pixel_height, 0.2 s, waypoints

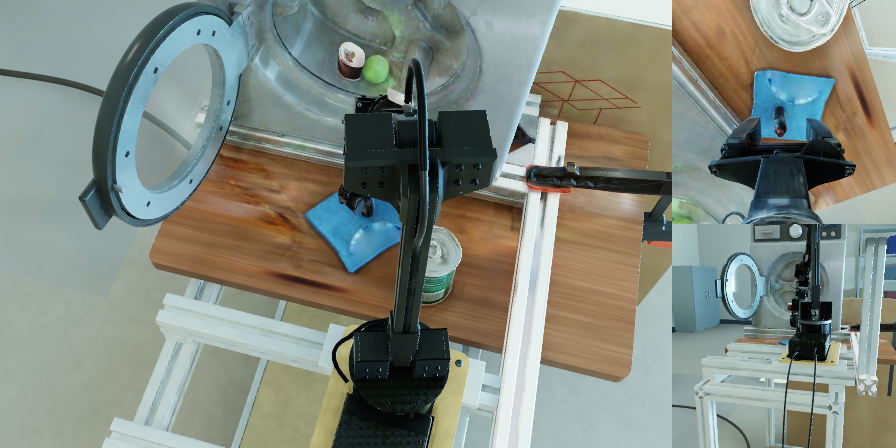R 37 787 508, -6 100 6, -71 0 -70, 49. Camera 864, 0 86 50, 100 1 0

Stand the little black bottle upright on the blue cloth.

R372174110502502499501
